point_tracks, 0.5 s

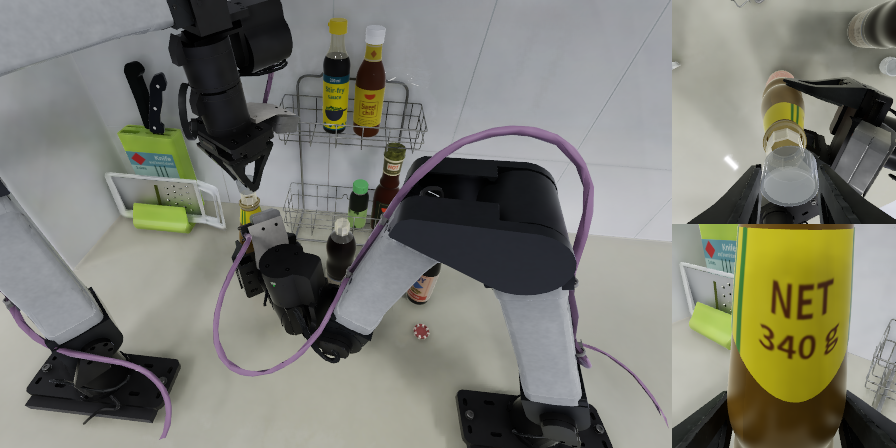R -140 30 577, -51 -52 69, 86 -33 38, 53. L -134 -68 489, 4 67 74, 75 47 -47, 29. Camera 548, 4 -72 -69
0: (283.1, 285.5, 0.495)
1: (235.4, 248.7, 0.563)
2: (275.3, 233.9, 0.591)
10: (221.3, 101.4, 0.401)
11: (256.1, 185.0, 0.478)
12: (235.6, 171.6, 0.501)

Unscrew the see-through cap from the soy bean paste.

0: (283.4, 286.3, 0.495)
1: (227.5, 253.3, 0.559)
2: (283.4, 232.0, 0.598)
10: (221.4, 102.0, 0.402)
11: (251.1, 182.7, 0.483)
12: (238.3, 174.1, 0.498)
